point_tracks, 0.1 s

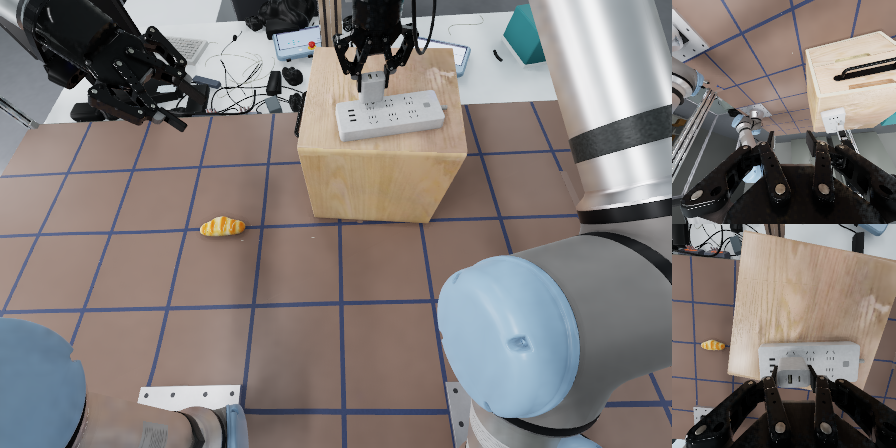R 69 -269 542, 6 44 90, 99 -15 1, 48. L -218 -168 422, 70 49 52, 31 -87 39, 55. Camera 796, -5 -43 -90
0: (376.8, 13.7, 0.434)
1: (354.4, 85.5, 0.542)
2: (389.8, 80.5, 0.542)
10: (97.5, 45.2, 0.360)
11: (201.9, 93.7, 0.437)
12: (176.0, 129.5, 0.408)

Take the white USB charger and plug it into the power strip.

0: (376.8, 18.7, 0.439)
1: (364.5, 87.3, 0.547)
2: (379.3, 85.2, 0.547)
10: (97.7, 45.1, 0.360)
11: (202.1, 93.6, 0.437)
12: (175.9, 129.6, 0.408)
